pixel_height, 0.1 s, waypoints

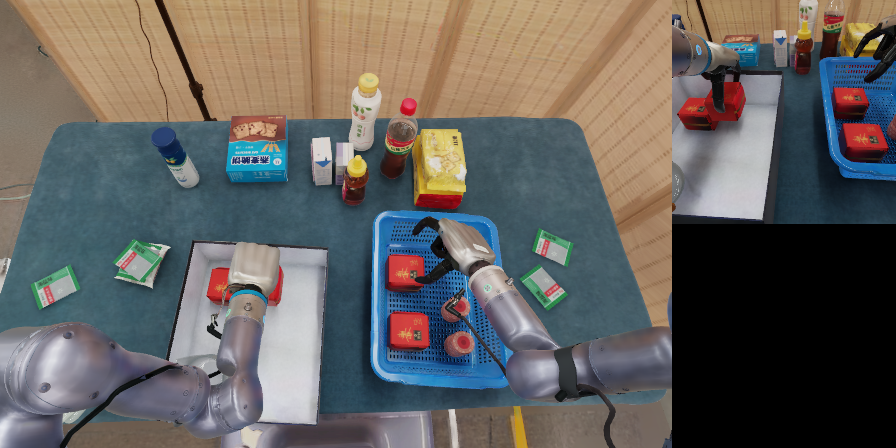R 170 690 253, -76 64 3, 3 -1 100, 86, tips -25 75 131, -35 146 135, -34 80 85, -48 80 71, -62 79 58. L -122 739 213, -1 100 -2, 12 2 99, 76, tips -6 78 133, 8 142 142, 19 78 94, 34 77 79, 51 79 68. Camera 831, 2 91 42, 100 -2 0

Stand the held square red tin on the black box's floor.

R422262115500508499506t500501499i500499500 L266287066500500500455t500500500i500500500
